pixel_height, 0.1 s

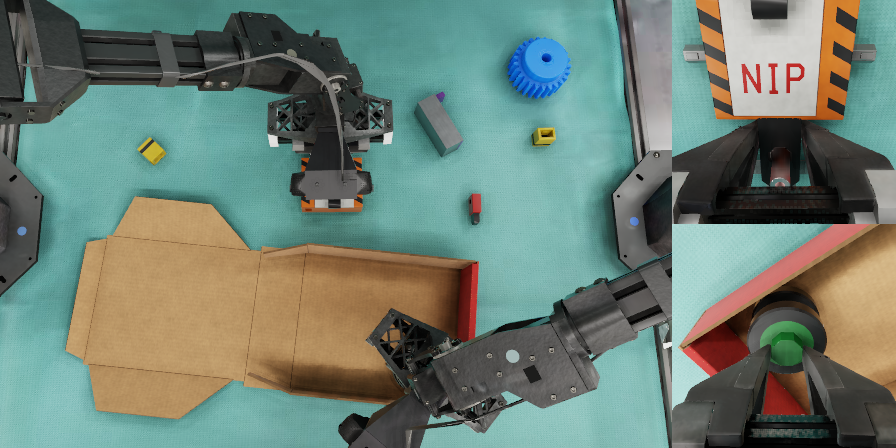R 121 725 -12, 1 100 1, -77 0 63, 21. L 11 765 275, 3 100 -8, -100 3 -2, 28. Camera 786, 2 98 22, 100 -2 0

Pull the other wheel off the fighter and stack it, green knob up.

R423366055500500500479 L329150016500499501472
